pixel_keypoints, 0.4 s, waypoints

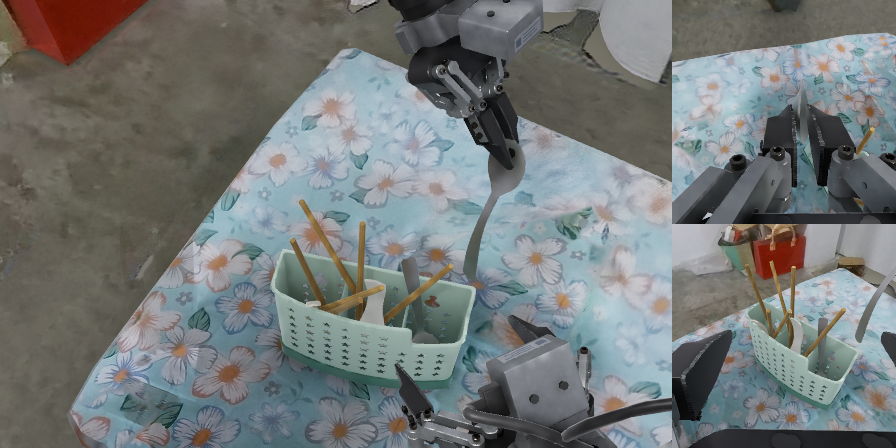R 88 89 630, -37 -46 81, 91 -34 22, 95. L 144 -58 703, 49 78 38, -64 62 -45, 11. Camera 868, 0 -56 -83

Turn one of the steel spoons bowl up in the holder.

R708839500546723499687634501 L582361592633535590646515582
